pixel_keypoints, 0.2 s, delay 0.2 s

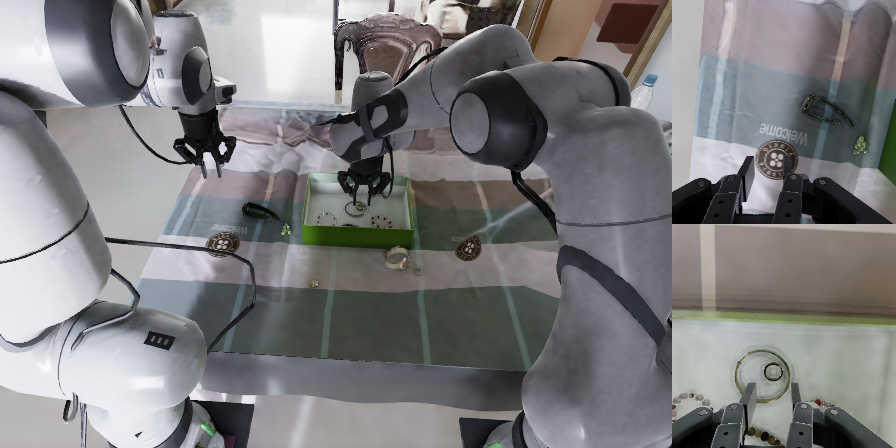R 69 -64 1119, -2 70 71, 100 2 1, 34. L -291 -123 977, -2 70 72, 99 -6 9, 30. Camera 800, 2 -70 -72

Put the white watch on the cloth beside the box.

R541416416526474420547472426 L366356500389421500364423500
